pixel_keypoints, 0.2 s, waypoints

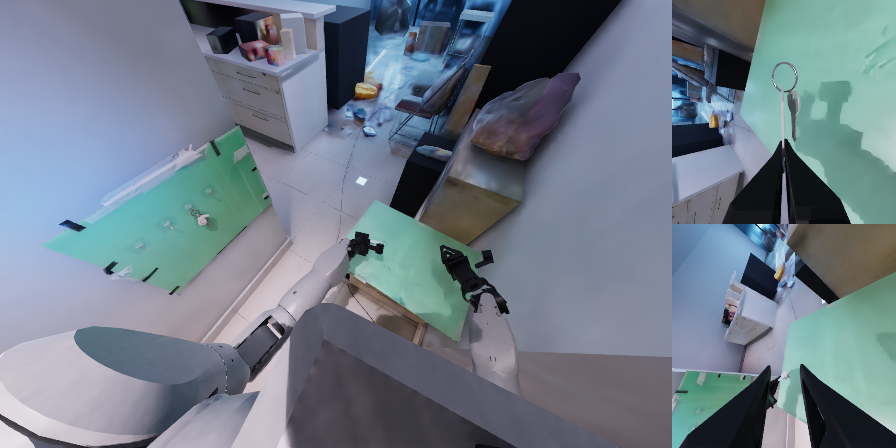R 402 98 693, -10 -59 80, 55 64 54, 34. L 158 83 922, 53 -7 85, -12 98 15, 2. Base. Head 25 57. Camera 933, 0 -54 -84

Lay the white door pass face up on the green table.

R629579500606532496610547504 L534540518544534512544531513 B500500500
